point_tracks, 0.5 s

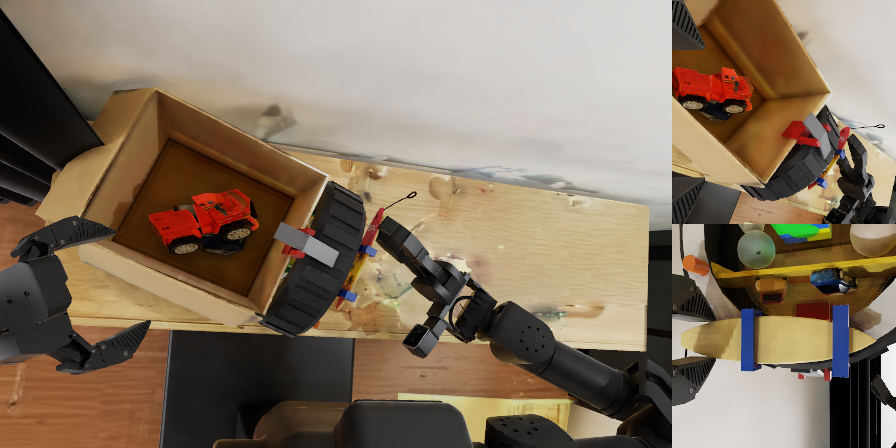R 78 5 799, -70 -67 -26, 37 -2 -93, 34. L -244 63 577, 36 -16 92, 35 94 3, 108. Camera 1019, 28 -7 -96
0: (428.3, 272.4, 0.830)
1: (375.0, 227.2, 0.824)
2: (389.7, 226.6, 0.773)
10: (44.9, 308.3, 0.467)
11: (154.9, 324.7, 0.579)
12: (116.7, 226.9, 0.575)

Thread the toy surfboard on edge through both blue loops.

0: (425.5, 278.2, 0.828)
1: (376.4, 232.9, 0.807)
2: (381.8, 232.8, 0.788)
10: (44.6, 308.3, 0.467)
11: (154.7, 324.6, 0.579)
12: (116.6, 226.9, 0.575)
